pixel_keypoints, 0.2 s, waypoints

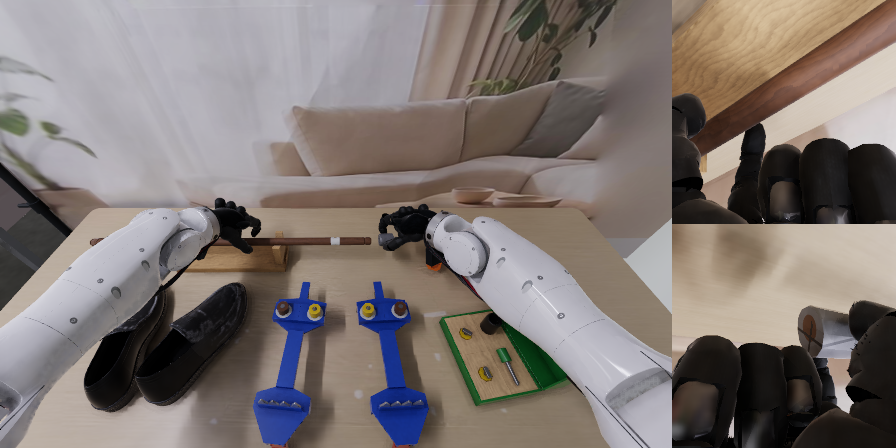R 129 41 717, -64 54 54, -1 70 -71, 28, tips -12 -131 202, 7 -167 203, -4 -124 120, -5 -129 104, 21 -117 96. L -224 47 722, 35 68 64, 0 -68 73, 41, tips -25 133 205, -1 177 197, -4 128 108, 4 136 94, 15 128 80. Camera 622, -1 -70 -72

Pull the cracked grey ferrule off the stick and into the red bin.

R603475471562512462563520488t500500500 L381471487413507493407536485t500500500i500500500
